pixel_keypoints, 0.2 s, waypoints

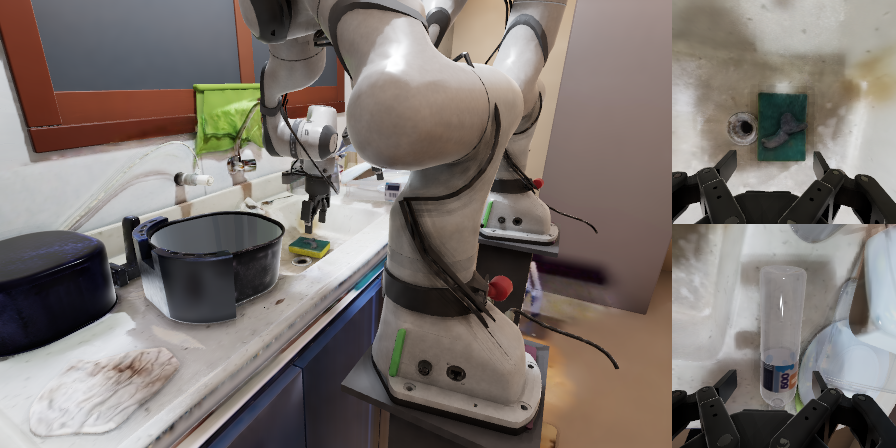R 153 -169 1235, 23 79 57, 22 -61 76, 88. L -63 12 1132, -8 92 39, 39 -33 86, 88. Camera 384, -1 -94 -35

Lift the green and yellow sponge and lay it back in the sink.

R540375503544438501548411506 L482451512485499511470516512
